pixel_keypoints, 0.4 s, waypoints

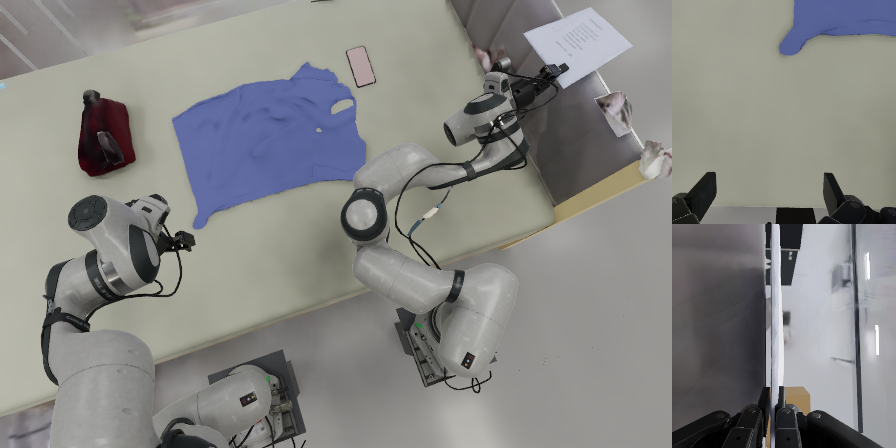R 599 -408 1014, 86 -51 4, -9 -22 -97, 9. L -421 78 987, 1 27 96, 95 -31 8, 89. Camera 1226, 0 -27 -96

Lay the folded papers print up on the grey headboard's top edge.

R685298501723266490725259499 L316529500
